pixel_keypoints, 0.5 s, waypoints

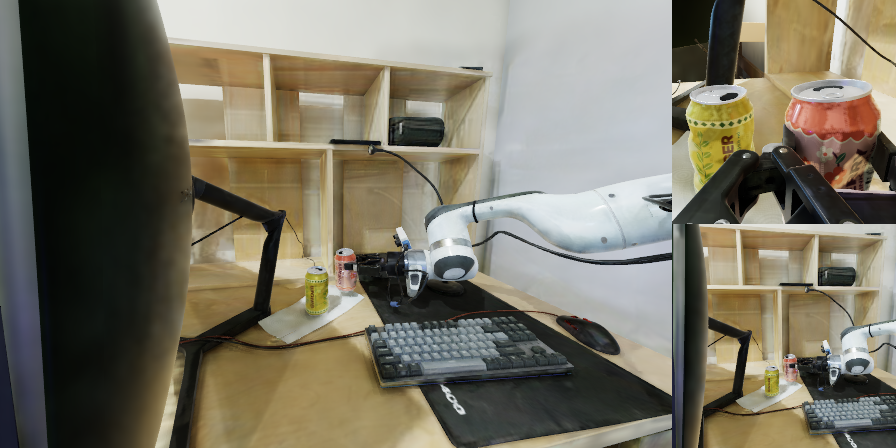R 39 120 667, -98 1 18, 18 -15 97, 55. Camera 338, 0 -99 -16

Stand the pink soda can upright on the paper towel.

R545570480504575498505569442
